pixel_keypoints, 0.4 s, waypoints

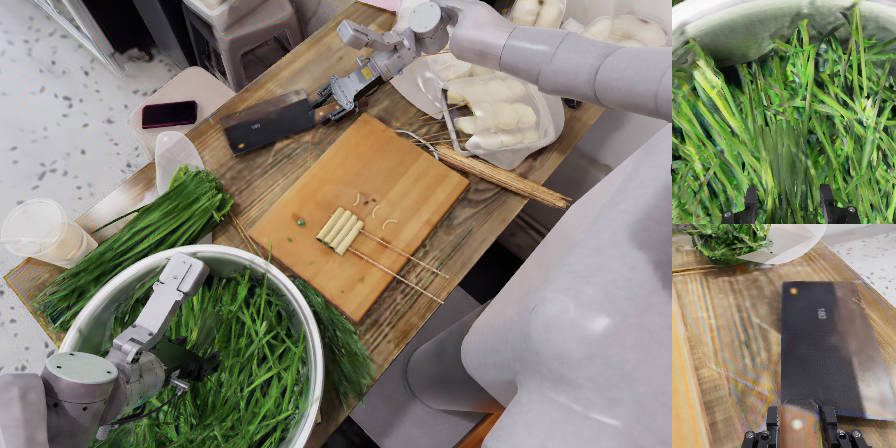R -27 -232 882, -80 53 29, -42 -84 35, 35. L -209 189 638, 13 9 99, 92 35 -15, 51. Camera 751, 0 -38 -92

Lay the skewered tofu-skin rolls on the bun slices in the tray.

R535272491495347489481310495 L313720482383706484335673487
